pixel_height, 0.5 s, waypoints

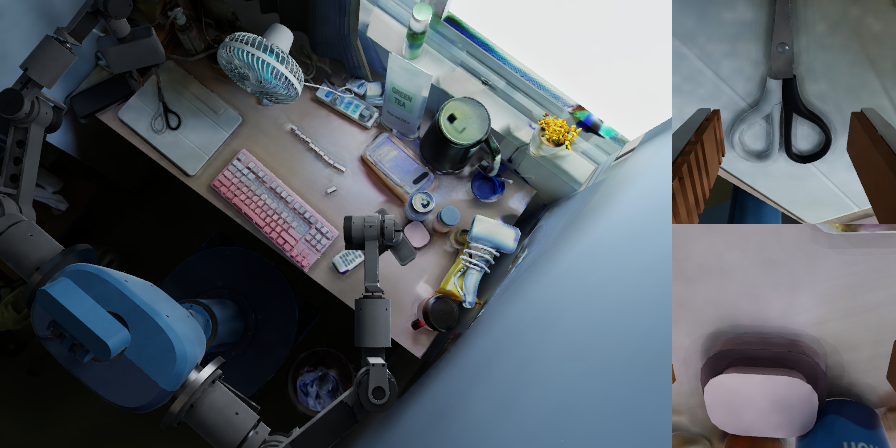R 143 1343 176, 14 99 4, -57 5 82, 68. L -506 1316 609, 8 96 -28, 97 0 26, 39. Camera 1421, -1 99 16, 100 1 0

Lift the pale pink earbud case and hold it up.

R413236072507503499500 L150079105500498500501
